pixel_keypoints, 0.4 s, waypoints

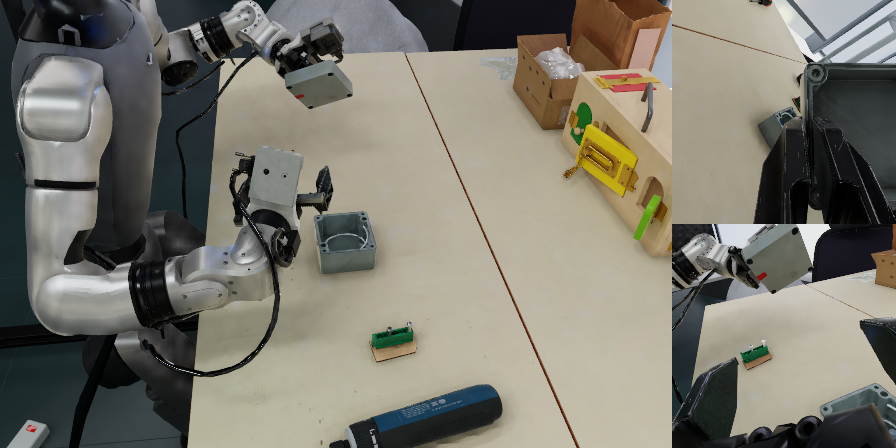R -54 -62 759, 19 -64 74, 97 -2 -26, 80. L -9 -198 915, 60 60 -53, -42 -33 -84, 5. Camera 580, 1 -76 -65

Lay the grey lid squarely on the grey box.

R464486536437389515505351497 L456273481481288444489304433
